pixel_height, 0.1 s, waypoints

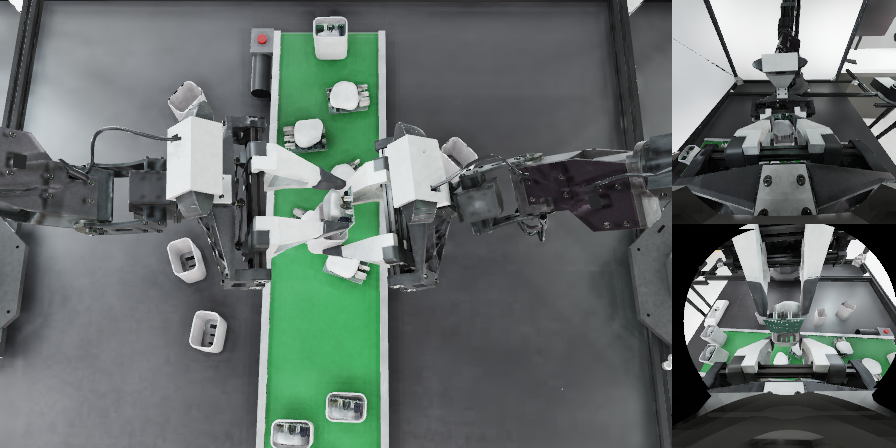R -16 673 189, -89 46 -6, -7 0 100, 42. L -11 591 189, 95 29 6, 6 2 -100, 34. Camera 817, -2 96 28, 100 2 0

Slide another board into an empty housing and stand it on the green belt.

R333228144500501500458 L335209212500500500466
